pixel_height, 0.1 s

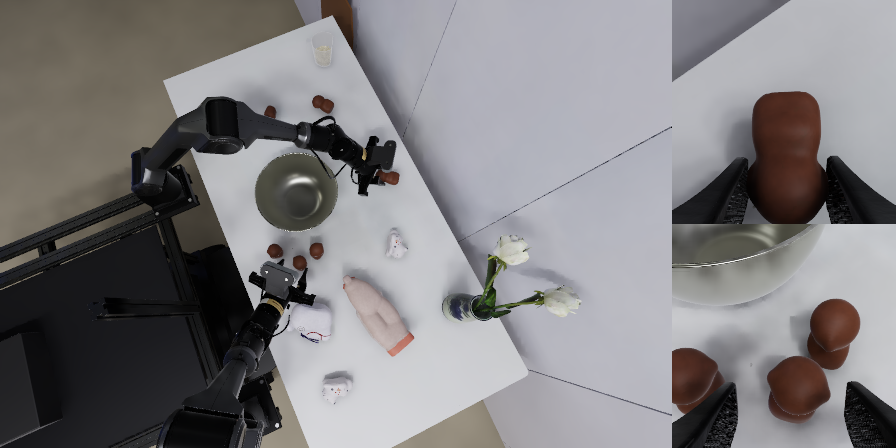R -106 875 95, 27 65 71, 94 0 -35, 56. L 128 914 357, 59 81 -6, -21 8 -98, 39. Camera 953, 0 97 23, 100 0 0

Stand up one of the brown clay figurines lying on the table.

R293269078500500500501 L383174049500500499461
